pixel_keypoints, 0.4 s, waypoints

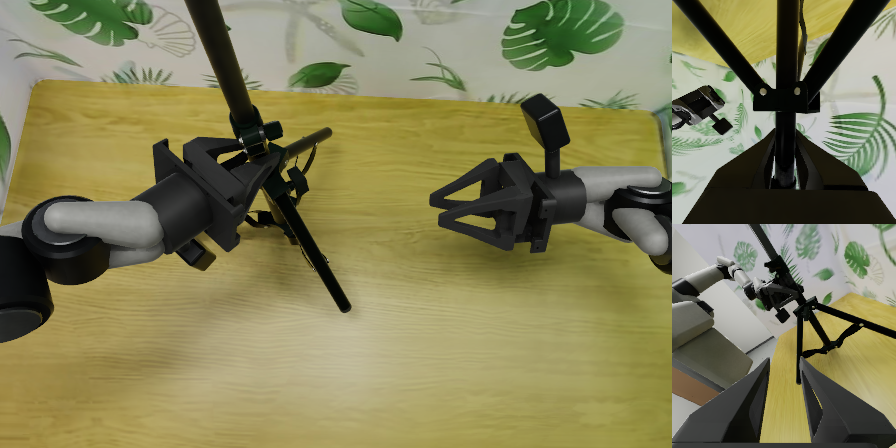R 114 -16 496, -99 10 -1, -7 -58 81, 35. L -75 -70 479, 62 -54 57, -75 -63 20, 22. Camera 696, -1 -30 -95

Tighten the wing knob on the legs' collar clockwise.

R721458497617500493603453501 L338522482386386493404394507
